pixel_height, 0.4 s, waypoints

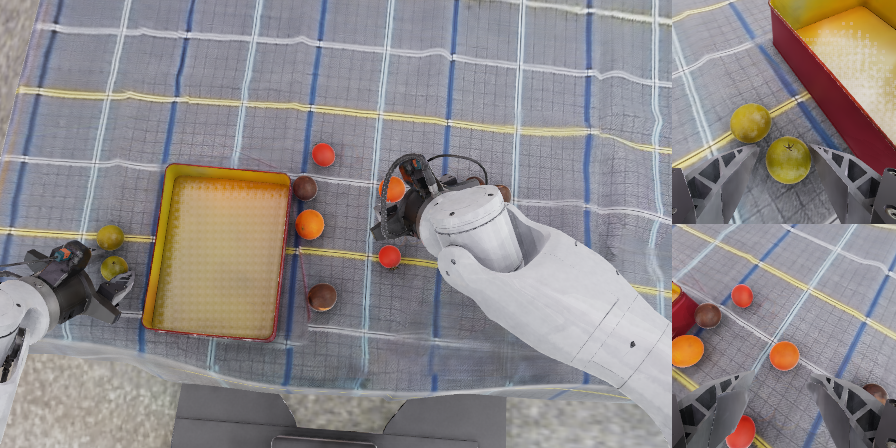R 97 960 278, -22 87 45, 90 0 43, 53. L -318 1016 197, 33 82 47, 82 0 -57, 46. Camera 1035, 0 97 25, 100 0 0

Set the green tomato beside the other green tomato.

R403198063500500500501 L111264031501500500501
